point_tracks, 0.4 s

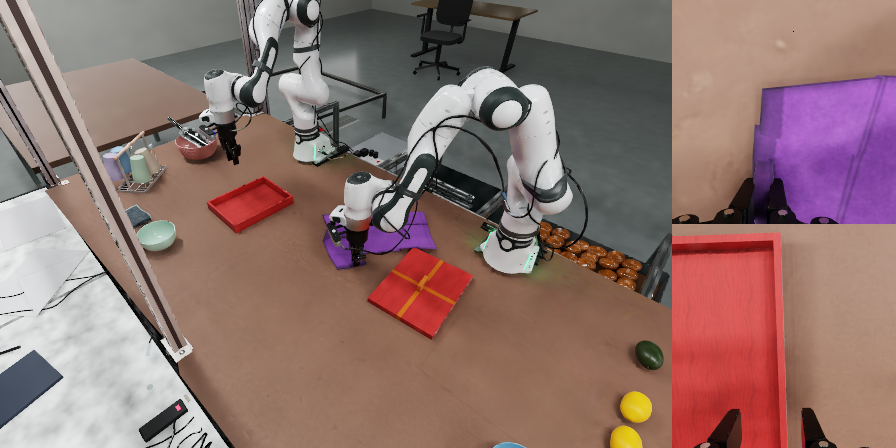R -427 -266 1544, 0 76 65, -68 -47 56, 41. L 69 133 1317, 0 76 64, -29 -62 73, 11. Camera 972, 0 -76 -64
0: (227.6, 133.3, 1.467)
1: (237.0, 162.7, 1.527)
2: (229.3, 157.2, 1.561)
10: (356.9, 236.4, 1.239)
11: (354.2, 258.6, 1.328)
12: (357.1, 264.7, 1.305)

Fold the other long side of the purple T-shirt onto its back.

0: (227.6, 133.3, 1.467)
1: (236.9, 162.7, 1.528)
2: (229.3, 157.3, 1.561)
10: (359.2, 230.5, 1.233)
11: (355.4, 254.5, 1.316)
12: (357.2, 258.4, 1.301)
